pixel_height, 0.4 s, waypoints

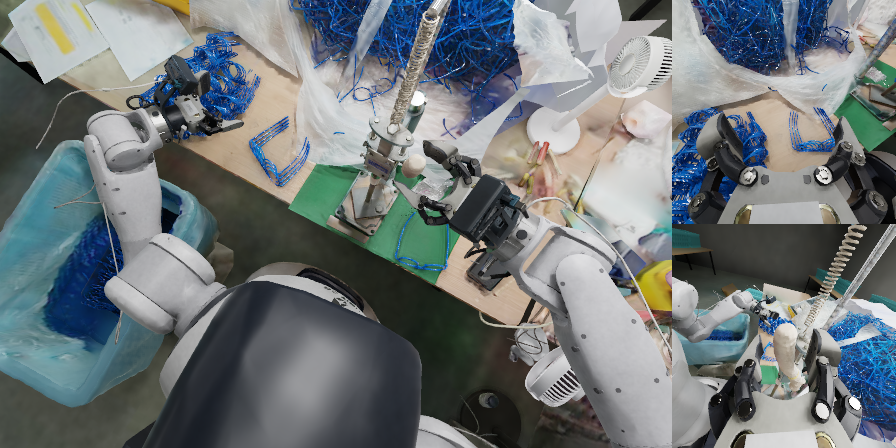R 103 472 177, -80 -3 60, 58 -24 77, 59. L -235 731 428, 79 28 54, 56 -1 -83, 126. Camera 921, 0 98 20, 100 0 0

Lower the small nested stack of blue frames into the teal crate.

R493220446493506502501 L237111169483520547433
